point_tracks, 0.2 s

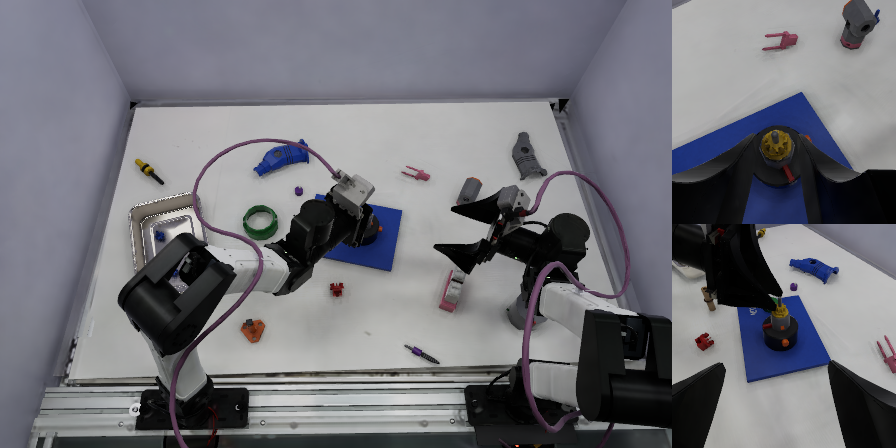R 215 6 911, -89 -39 22, 45 -78 44, 86. L 55 -26 994, 62 -53 57, 77 56 -32, 34. Camera 969, 1 -50 -87
0: (512.8, 253.0, 0.885)
1: (440.6, 249.8, 0.888)
2: (460.2, 205.6, 0.934)
10: (325.9, 243.8, 0.925)
11: (373.5, 218.6, 0.986)
12: (352.7, 204.1, 1.003)

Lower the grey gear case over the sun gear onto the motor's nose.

10: (327.4, 236.5, 0.907)
11: (375.8, 208.9, 0.964)
12: (353.9, 194.4, 0.981)
